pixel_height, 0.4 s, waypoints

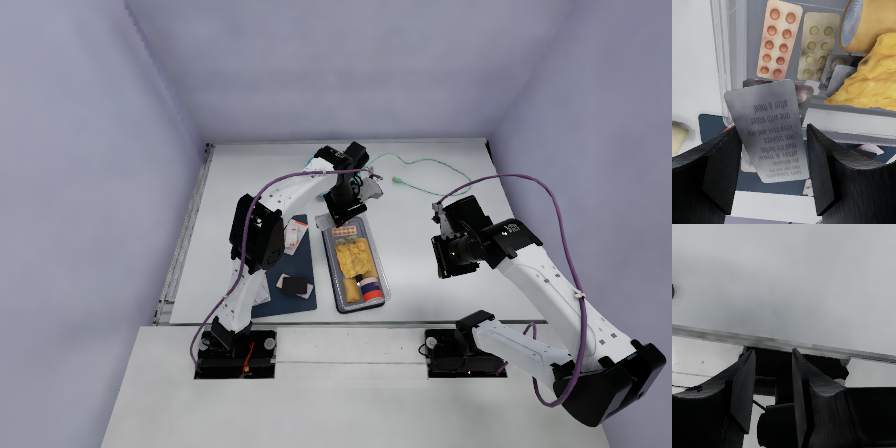R 280 694 269, -6 96 29, 98 0 22, 29. L 3 741 463, 19 98 7, 35 0 -94, 50. Camera 846, 0 86 51, 100 0 0

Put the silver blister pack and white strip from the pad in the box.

R446271152500500500499 L345216114500513497487
